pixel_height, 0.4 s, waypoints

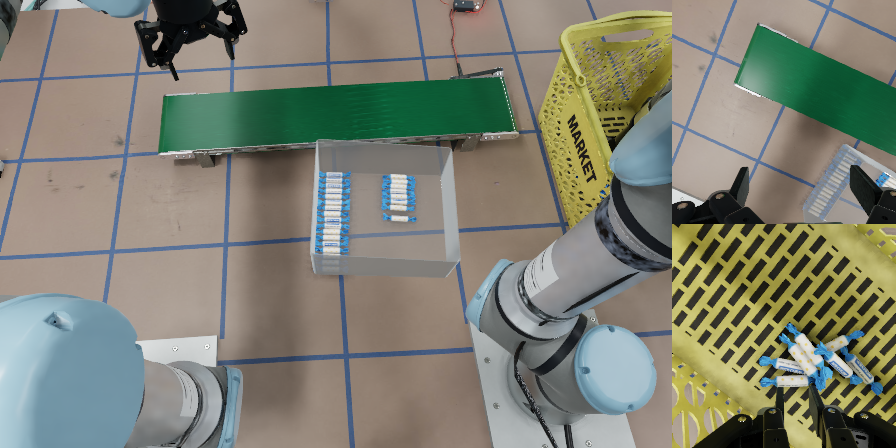R 553 841 464, -1 100 1, 70 1 -71, 26. L -210 554 503, -5 100 -2, 88 5 48, 89. Camera 897, -1 92 39, 100 1 0

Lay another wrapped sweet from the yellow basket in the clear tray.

R600179049500500500541 L204067342500500500501
